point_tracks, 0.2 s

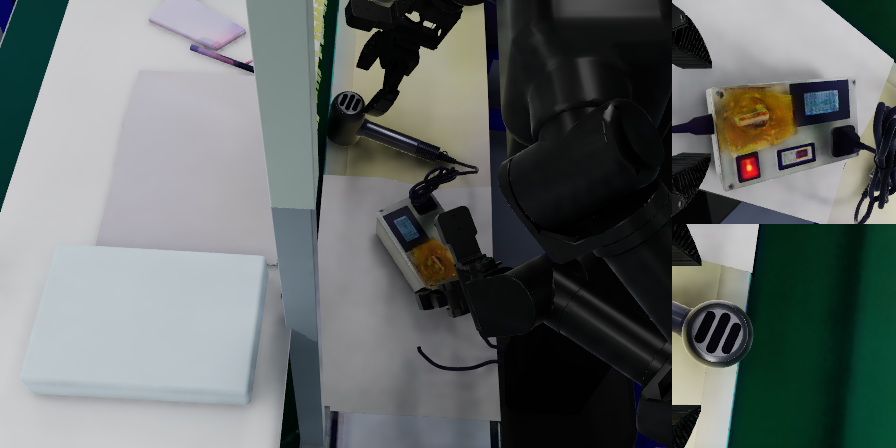R 49 -246 1584, -47 49 73, -7 -85 52, 105. L 185 105 1387, -12 3 99, 94 -33 12, 70. Camera 1347, 0 -52 -85
0: (394.5, 53.7, 1.496)
1: (364.7, 120.3, 1.551)
2: (358.9, 69.5, 1.617)
10: (467.3, 290.9, 1.268)
11: (472.5, 278.1, 1.393)
12: (422.4, 296.7, 1.382)

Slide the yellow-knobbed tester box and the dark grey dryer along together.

0: (395.3, 54.4, 1.495)
1: (365.4, 120.9, 1.551)
2: (359.6, 70.1, 1.616)
10: (476.8, 292.9, 1.267)
11: (478.8, 278.0, 1.392)
12: (429.3, 299.7, 1.379)
